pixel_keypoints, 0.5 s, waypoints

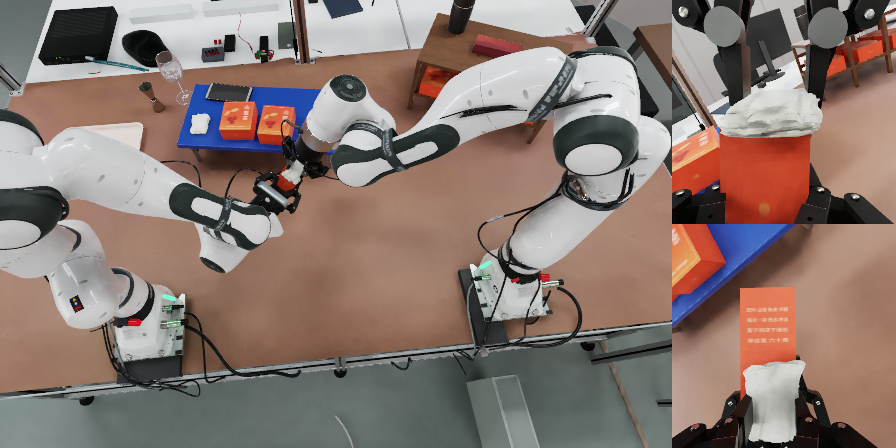R -107 -143 1030, -37 33 87, 78 62 9, 37. L -127 -134 1102, 47 -66 59, 78 62 8, 50. Camera 1136, -2 -43 -90

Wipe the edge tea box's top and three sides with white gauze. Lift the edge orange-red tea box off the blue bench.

R476376461459409468466416465 L434468498462433496453423499
